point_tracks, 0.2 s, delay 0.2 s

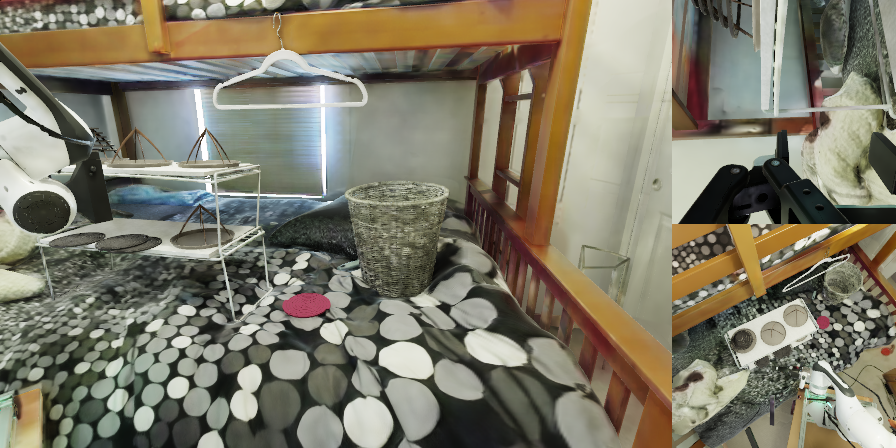R -654 -72 802, -61 -16 78, 4 97 24, 58. Camera 587, -2 -95 -31
0: (46.2, 198.0, 0.708)
1: (43.9, 175.1, 0.793)
2: (52.0, 209.1, 0.811)

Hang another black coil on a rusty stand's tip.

0: (49.1, 225.9, 0.703)
1: (50.4, 193.3, 0.788)
2: (60.2, 234.5, 0.813)
